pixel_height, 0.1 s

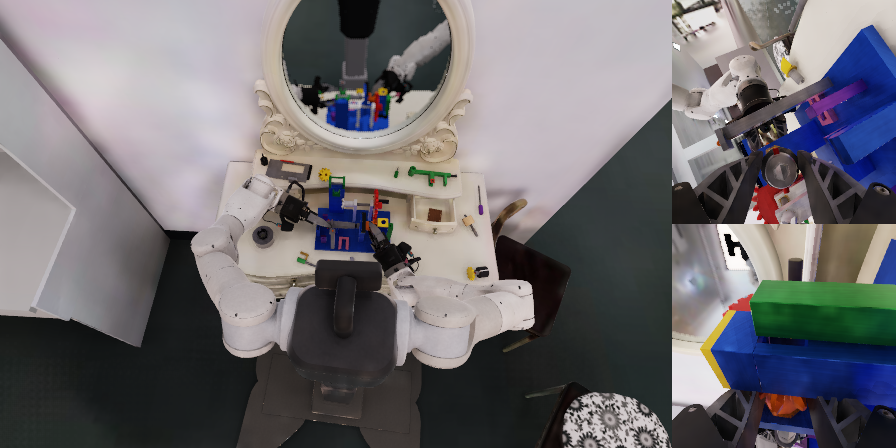R 115 1149 595, -46 -12 88, -1 99 13, 30. L -19 1150 606, 89 26 -36, -6 88 48, 30. Camera 1242, 1 88 47, 100 -1 0

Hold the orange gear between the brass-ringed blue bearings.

R369227093500500500470 L329225092500500500470
